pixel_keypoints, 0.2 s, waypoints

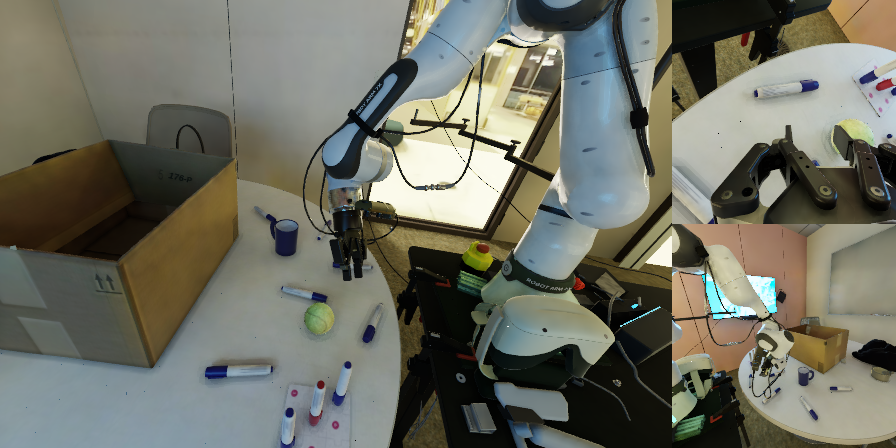R 43 129 679, 9 99 -10, -58 -3 -82, 52. Camera 553, 14 -84 -53

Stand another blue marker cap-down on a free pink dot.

R530492551531550599527562605
